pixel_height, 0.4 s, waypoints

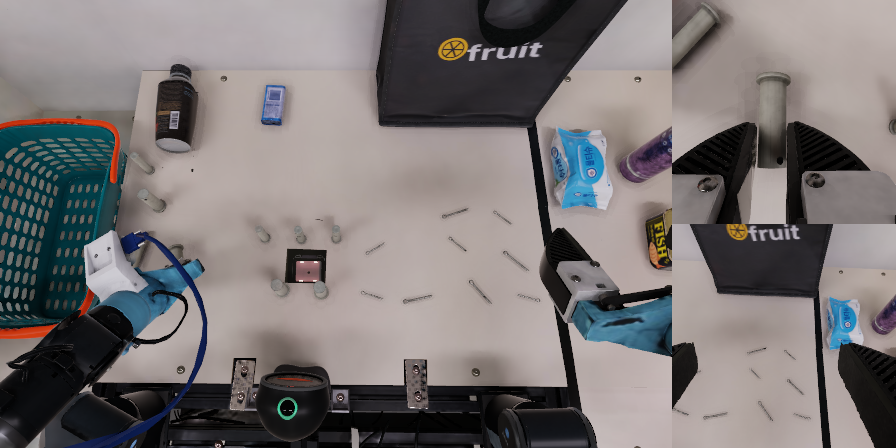R 259 360 90, -1 64 77, 100 -2 3, 96. L -263 642 113, 1 87 49, 88 -24 41, 19. Camera 691, -1 96 29, 100 1 0

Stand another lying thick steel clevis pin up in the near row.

R622243332500500500500 L183273065490471471481
